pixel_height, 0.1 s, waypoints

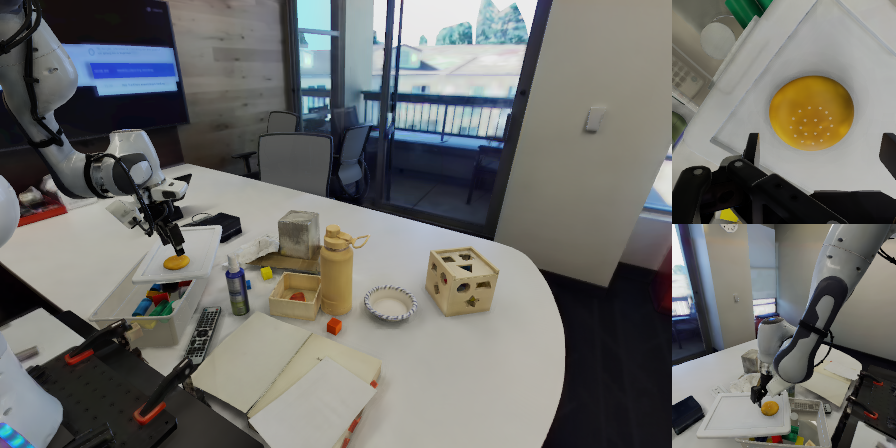R -473 477 818, 6 100 7, -74 0 67, 88. Camera 643, 0 44 90, 100 1 0

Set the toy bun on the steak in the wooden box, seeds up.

R171250169501500498500
